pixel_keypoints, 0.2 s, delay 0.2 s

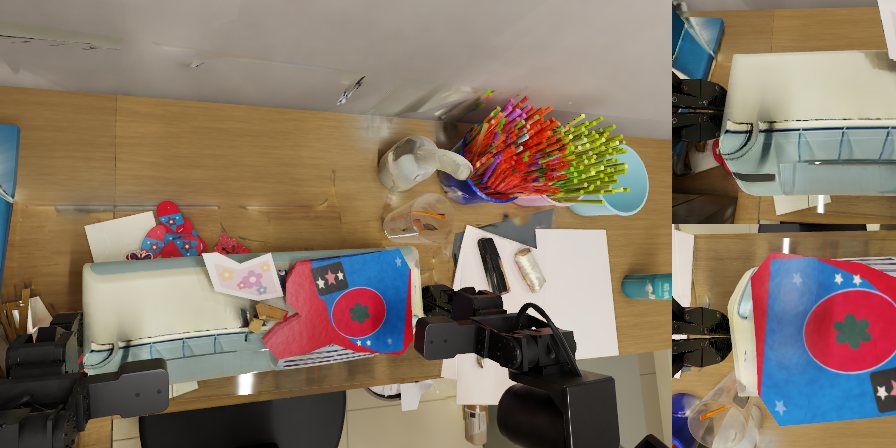R 152 124 798, -39 -12 91, 4 -99 -11, 0. L -347 134 619, -28 -20 94, -5 98 19, 0. Camera 842, 32 -13 -94

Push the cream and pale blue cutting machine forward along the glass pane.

R630638496584617497586596496 L213712498241658498239637498
